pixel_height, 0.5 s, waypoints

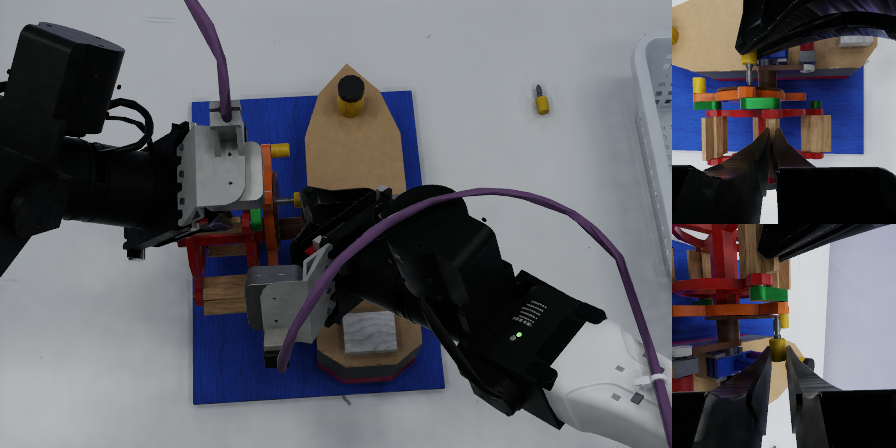R -17 690 291, -77 40 50, -5 -82 58, 12. L -89 672 272, 76 64 13, 7 12 -99, 4. Camera 860, 1 93 37, 100 -1 0

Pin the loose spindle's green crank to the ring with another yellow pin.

R300205172503500501488 L223218188500500500496
